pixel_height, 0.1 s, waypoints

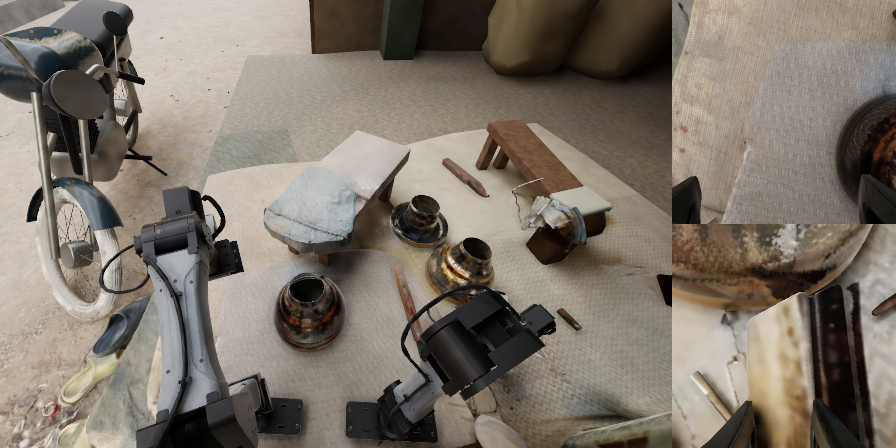R 393 776 337, 11 81 58, 98 1 -20, 29. L -260 537 352, -18 91 38, 93 3 36, 79. Camera 802, 0 74 67, 100 -1 0

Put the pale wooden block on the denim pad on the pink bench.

R485310097501500499489 L214270266500500500502
